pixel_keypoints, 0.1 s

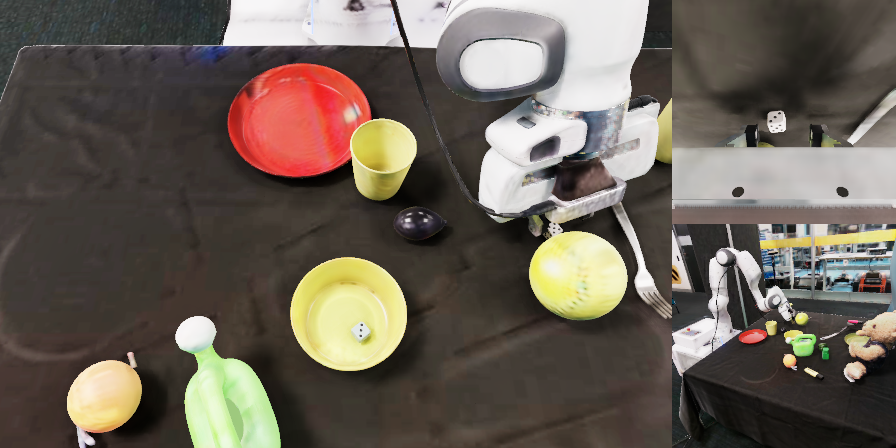R 265 -9 569, 16 79 60, 94 -30 16, 47. Camera 533, 0 -45 -89

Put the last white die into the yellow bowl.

R737365513697514510749487511
